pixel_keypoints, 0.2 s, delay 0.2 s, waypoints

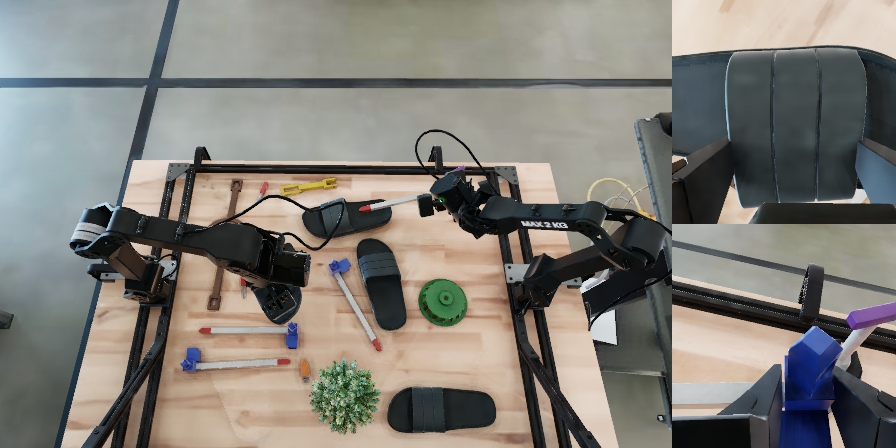R 283 -92 1098, -6 -45 89, 98 -22 -4, 22. L -145 122 912, 3 31 95, 54 79 -28, 61. Camera 1054, 0 -43 -90

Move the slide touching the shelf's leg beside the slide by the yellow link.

R624474500606447499614445500 L439537617446564613443539598
